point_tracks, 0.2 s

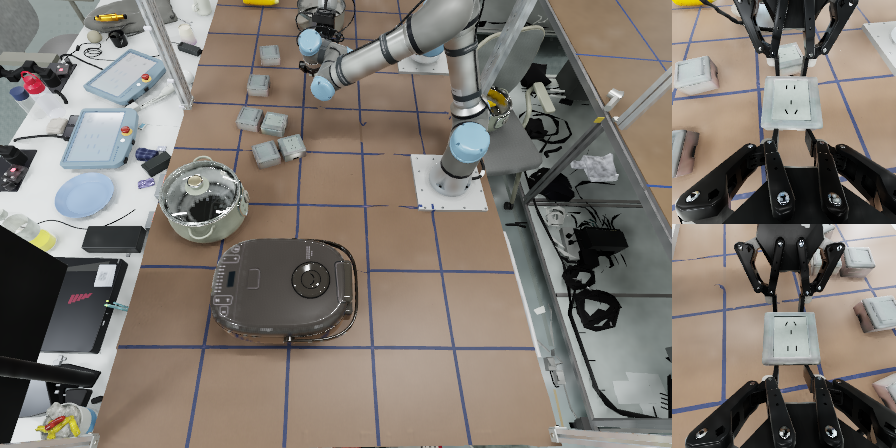R -55 -713 1459, -11 80 59, -99 -16 4, 43. L -70 -614 1408, 5 -9 99, 99 15 -4, 44. Camera 1033, 5 -48 -87
0: (325.7, 23.6, 1.388)
1: (330.4, 57.0, 1.457)
2: (315.8, 54.9, 1.460)
10: (315.7, 63.4, 1.289)
11: (326.6, 75.3, 1.407)
12: (311.3, 73.2, 1.410)

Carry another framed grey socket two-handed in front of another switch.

0: (321.5, 25.5, 1.387)
1: (326.6, 58.8, 1.457)
2: (311.9, 56.7, 1.459)
10: (311.9, 64.4, 1.288)
11: (322.9, 75.9, 1.406)
12: (307.6, 73.8, 1.408)
